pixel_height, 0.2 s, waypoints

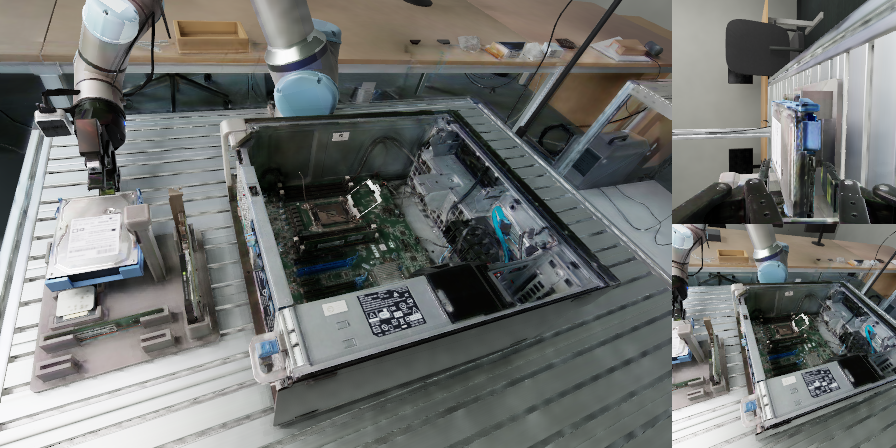R -303 432 397, 34 19 -92, -6 98 18, 46. Camera 501, 12 74 66, 99 -17 0

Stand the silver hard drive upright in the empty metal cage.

R102194067500500500501
